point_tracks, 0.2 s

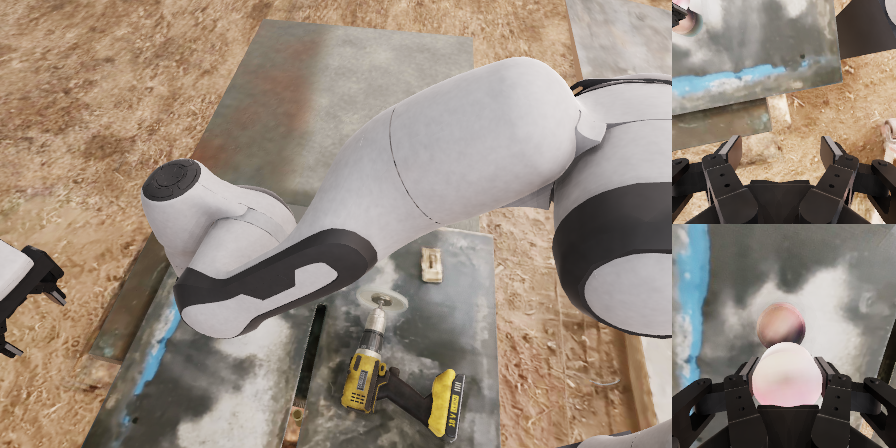R -188 148 752, 0 61 79, 100 3 -2, 48. L -410 135 594, 0 60 80, -38 74 -56, 70. Camera 782, 0 -60 -80
0: (212.0, 273.7, 0.657)
1: (207.9, 308.8, 0.753)
2: (247.1, 310.3, 0.752)
10: (-22.6, 279.3, 0.498)
11: (9.0, 353.1, 0.569)
12: (59.5, 295.7, 0.619)

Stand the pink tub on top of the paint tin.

0: (208.7, 273.7, 0.660)
1: (216.9, 308.8, 0.756)
2: (233.1, 309.3, 0.755)
10: (-22.8, 279.3, 0.498)
11: (8.8, 353.2, 0.568)
12: (59.5, 295.8, 0.619)
